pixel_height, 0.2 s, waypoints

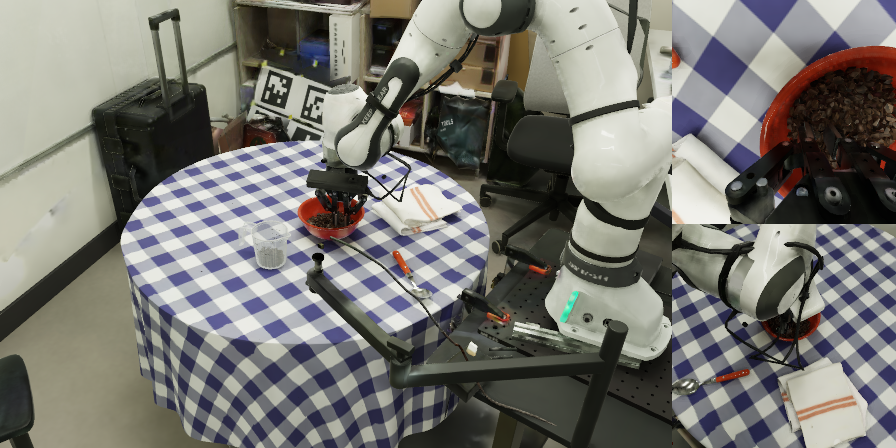R 13 827 1276, -1 100 0, -97 -1 24, 14. Camera 855, 0 55 84, 100 0 0

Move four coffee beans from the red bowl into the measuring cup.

R341210062500500500486
